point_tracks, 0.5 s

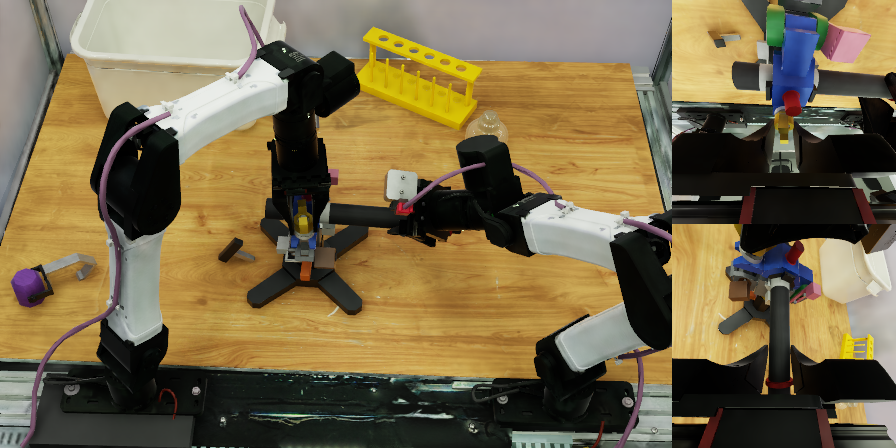R 88 -10 1394, -85 2 53, 8 -98 17, 32. L -47 -6 1343, 4 66 75, 100 -8 2, 27. Camera 1199, 0 -64 -77
0: (468.9, 215.5, 1.329)
1: (393.6, 234.7, 1.389)
2: (396.1, 200.5, 1.398)
10: (297.5, 160.2, 1.253)
11: (319.4, 218.3, 1.343)
12: (287.1, 220.8, 1.343)

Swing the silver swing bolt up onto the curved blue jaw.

0: (468.9, 215.5, 1.329)
1: (394.4, 224.1, 1.392)
2: (395.4, 211.0, 1.395)
10: (298.4, 158.9, 1.252)
11: (311.7, 218.2, 1.341)
12: (297.8, 219.3, 1.341)
